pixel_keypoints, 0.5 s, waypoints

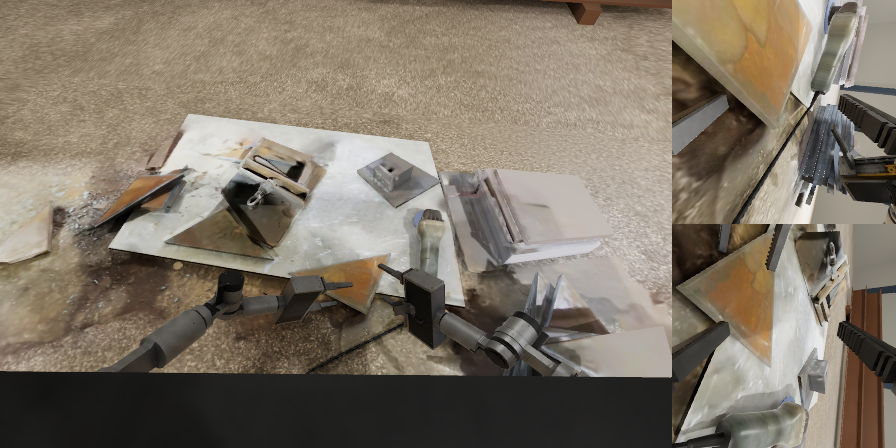R 123 151 812, -54 -26 80, -16 -90 -40, 91. L 12 195 882, 84 1 55, 42 -66 -63, 92. Base. Camera 874, -1 -59 -81

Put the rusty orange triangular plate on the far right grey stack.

R583621500550617502546559498 L467613502513589501497620502 B500500500
